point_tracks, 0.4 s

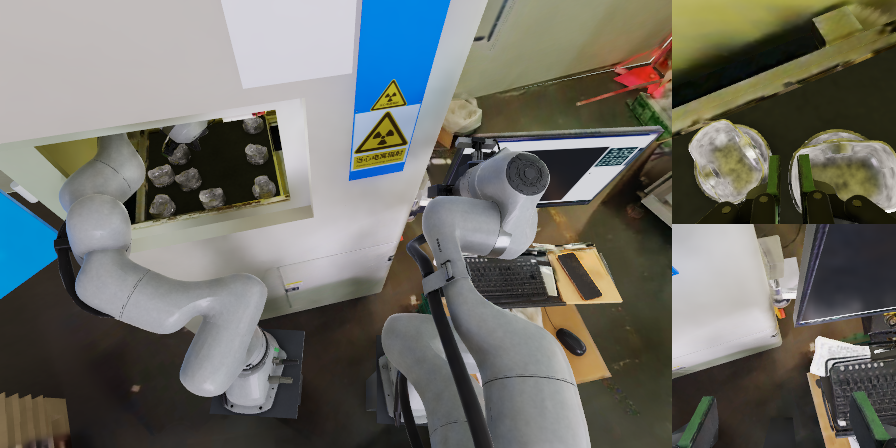R 293 -71 889, -1 2 100, 100 3 1, 86. L -581 -251 1218, -66 34 67, 11 -84 53, 11. Camera 1365, 2 -48 -88
0: (472.0, 190.4, 0.769)
1: (432.0, 195.1, 0.888)
2: (474.0, 196.5, 0.889)
10: (179.7, 133.1, 1.138)
11: (168.4, 147.6, 1.226)
12: (165.1, 154.2, 1.210)

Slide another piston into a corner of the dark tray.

10: (180.4, 133.7, 1.143)
11: (168.9, 148.7, 1.230)
12: (166.9, 153.0, 1.220)
